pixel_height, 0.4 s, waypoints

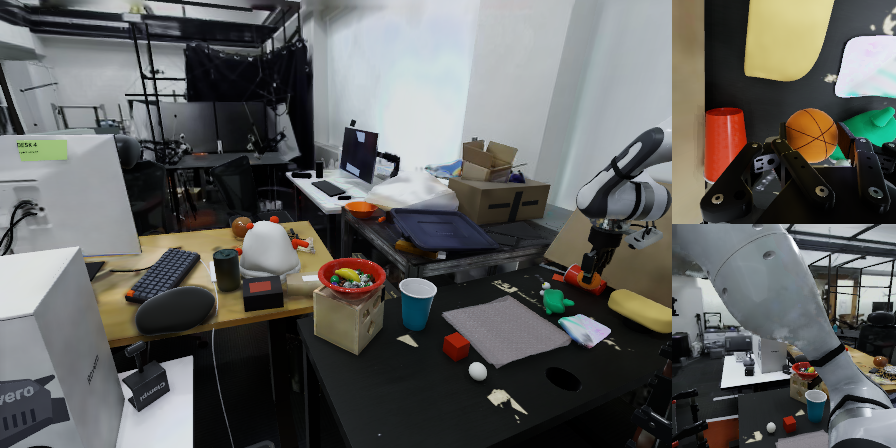R 779 493 869, 0 100 1, -86 1 -50, 57. Camera 597, 0 35 94, 100 0 0

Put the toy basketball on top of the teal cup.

R553269153498500500460
